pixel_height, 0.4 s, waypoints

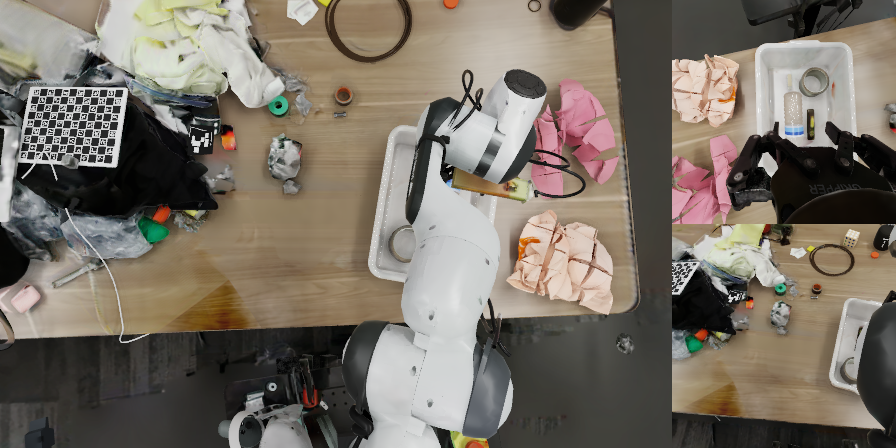R 265 1165 189, -8 94 -34, -98 -2 17, 81. Camera 1352, 0 100 10, 100 0 0

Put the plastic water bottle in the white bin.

R466193206500498498499
